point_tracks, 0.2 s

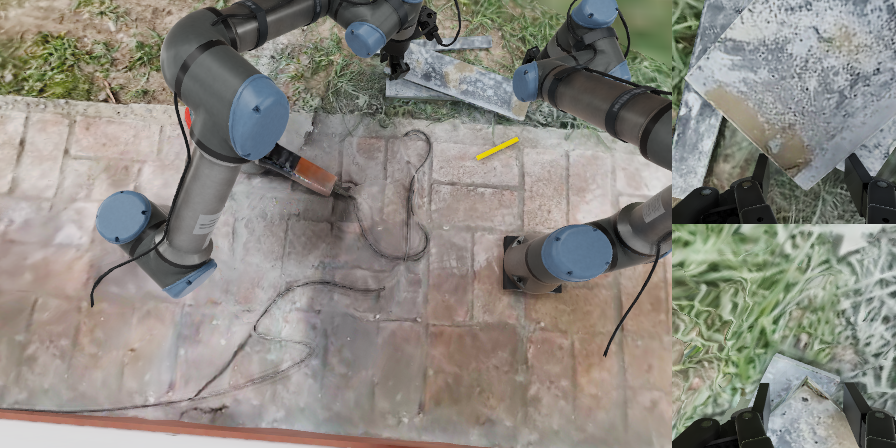R 521 -363 1178, 0 21 98, 41 89 -19, 52. L 143 -421 1188, -1 21 98, 41 89 -19, 53. Camera 1122, 1 -21 -98
0: (551.6, 63.5, 1.060)
1: (523.6, 77.7, 1.184)
2: (536.6, 100.0, 1.171)
10: (395.1, 41.0, 1.071)
11: (394.7, 79.6, 1.182)
12: (382.9, 57.4, 1.195)

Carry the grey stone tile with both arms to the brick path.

0: (556.3, 67.6, 1.056)
1: (531.0, 87.4, 1.177)
2: (536.9, 97.3, 1.171)
10: (400.9, 45.6, 1.067)
11: (399.6, 82.6, 1.178)
12: (389.0, 62.6, 1.190)
